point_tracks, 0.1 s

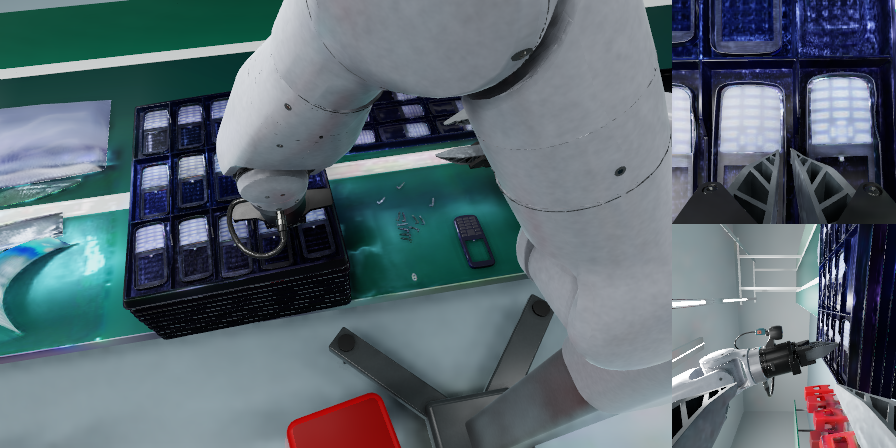R 169 -129 672, -98 16 -9, 1 56 83, 65. L -77 7 709, -4 32 95, 98 -16 9, 8. Camera 762, -1 -56 -83
0: (521.8, 127.8, 0.683)
1: (453.1, 117.9, 0.636)
2: (442.1, 158.2, 0.707)
10: (282.2, 200.2, 0.595)
11: (296.6, 226.9, 0.710)
12: (279.3, 229.7, 0.707)

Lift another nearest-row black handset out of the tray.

0: (521.8, 127.7, 0.683)
1: (453.1, 117.5, 0.636)
2: (442.1, 158.5, 0.708)
10: (282.4, 200.8, 0.597)
11: (294.2, 227.9, 0.711)
12: (281.8, 229.8, 0.709)
